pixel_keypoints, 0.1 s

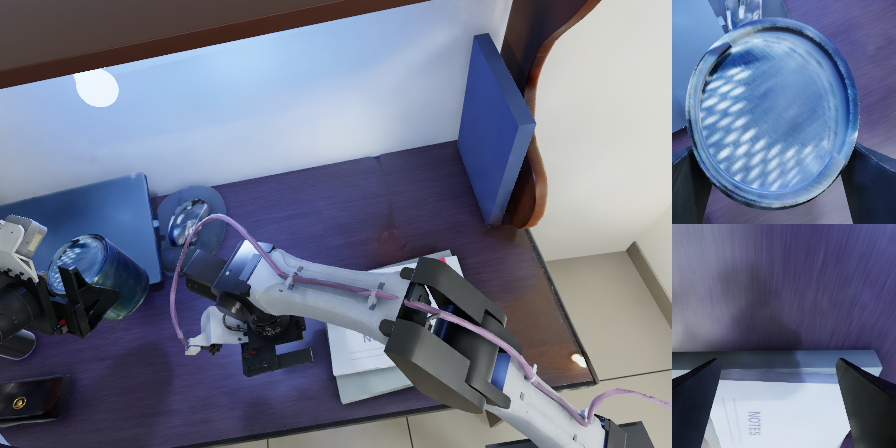R -61 186 706, 3 55 84, -21 -82 54, 87. L -361 92 611, 33 -41 85, 94 17 -28, 84. Camera 738, -14 -53 -84

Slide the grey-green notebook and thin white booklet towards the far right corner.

R469634532485718527475630526 L173673500278604504232585496
